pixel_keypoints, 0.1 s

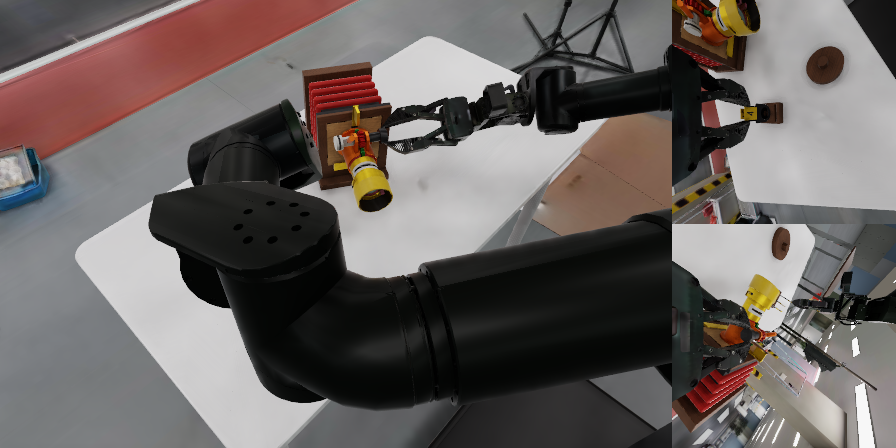R 102 -179 955, -98 20 2, -20 -98 6, 28. L -126 14 848, -16 28 95, -92 30 -24, 28. Camera 789, 0 -63 -77

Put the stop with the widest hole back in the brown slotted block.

R609349500552375501549360499 L432485505425519508435514500
